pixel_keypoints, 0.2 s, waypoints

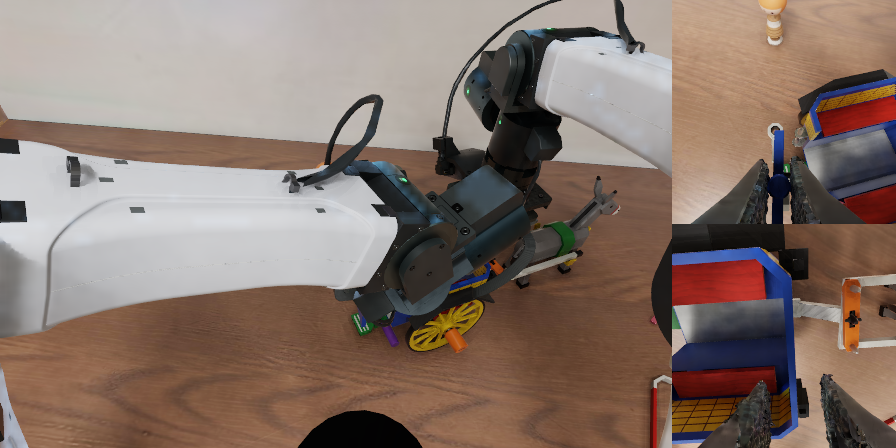R 185 24 572, -3 69 72, 93 -25 27, 27. L 37 38 522, -12 -1 99, 99 -7 12, 11. Camera 567, 3 -70 -71

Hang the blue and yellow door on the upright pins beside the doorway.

R669438513627549512654536510 L555565500539548499522549501
